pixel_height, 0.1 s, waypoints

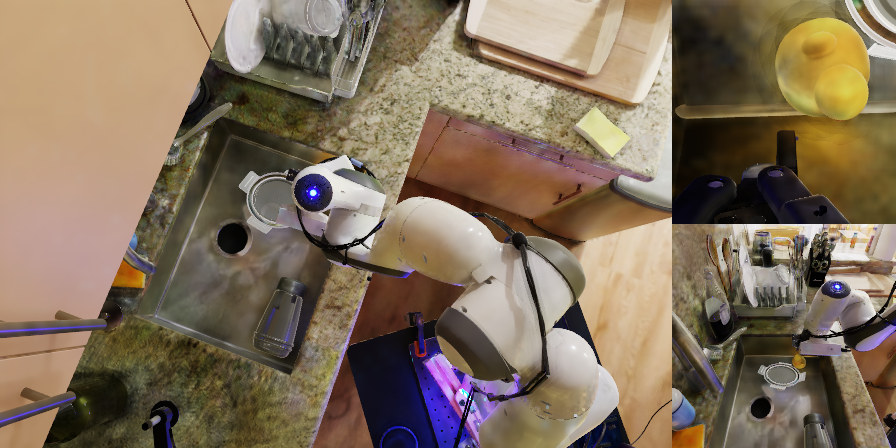R -46 1248 309, -2 95 30, -94 -11 31, 56. Camera 1387, 0 99 16, 100 0 0

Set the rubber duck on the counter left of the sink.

R316179098500500500501
